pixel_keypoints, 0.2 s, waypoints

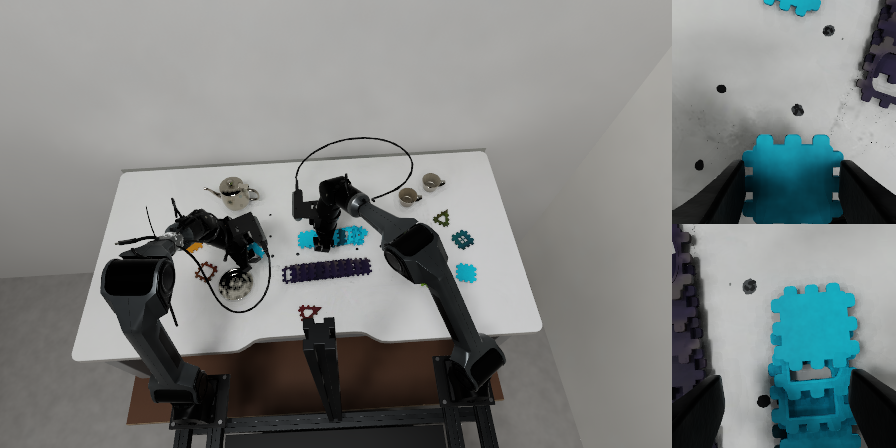R -50 37 1120, -26 54 80, -6 -84 54, 67. L -225 70 1084, 38 31 87, 43 77 -47, 52. Camera 1024, -2 -52 -86

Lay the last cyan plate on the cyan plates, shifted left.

R523490472507543478514499481 L410490521439531513437502510
